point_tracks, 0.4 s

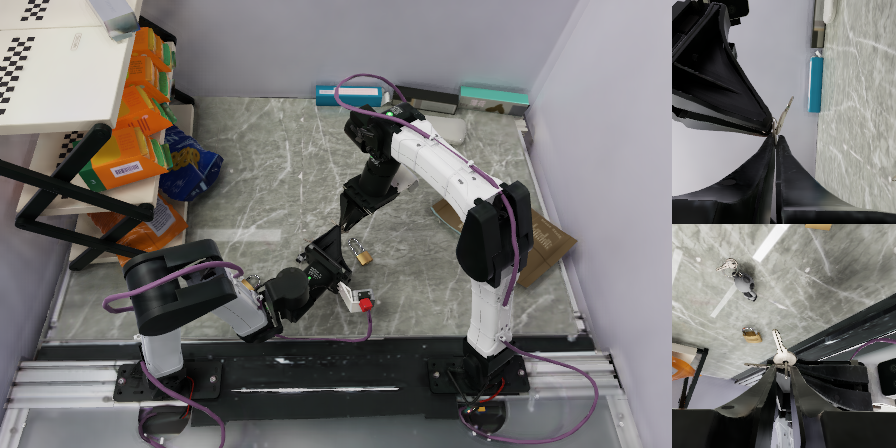R 28 -6 915, -21 62 76, 65 67 -36, 13. L 5 20 919, 66 -63 41, -2 54 84, 3. Camera 943, 4 -51 -86
0: (365.4, 180.1, 0.824)
1: (344.5, 215.7, 0.921)
2: (355.2, 226.6, 0.909)
10: (297.3, 273.6, 0.869)
11: (338.5, 236.7, 0.928)
12: (338.8, 230.9, 0.909)

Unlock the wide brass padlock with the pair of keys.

0: (365.3, 180.0, 0.824)
1: (344.0, 215.6, 0.921)
2: (355.2, 226.9, 0.909)
10: (290.6, 280.3, 0.860)
11: (332.5, 242.2, 0.919)
12: (332.7, 237.1, 0.902)
